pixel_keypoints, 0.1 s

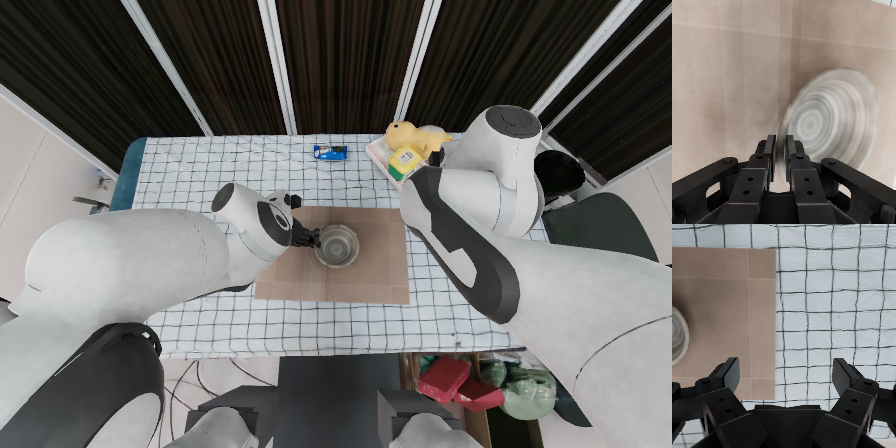R 231 -11 674, 1 38 93, 100 2 -2, 75. L -64 58 830, 49 34 80, 87 -17 -46, 8. Camera 842, 0 -38 -93

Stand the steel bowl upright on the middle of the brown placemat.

R616457500578492500617494500 L452511502487529494469533511
